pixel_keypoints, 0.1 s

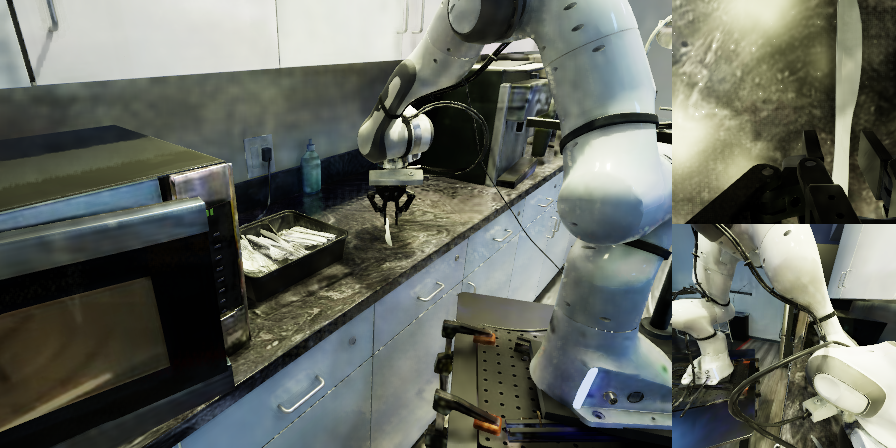R 157 -10 1183, 5 90 44, -100 0 10, 27. Camera 509, -1 -91 -40

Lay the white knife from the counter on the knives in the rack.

R554441511561500510542499509
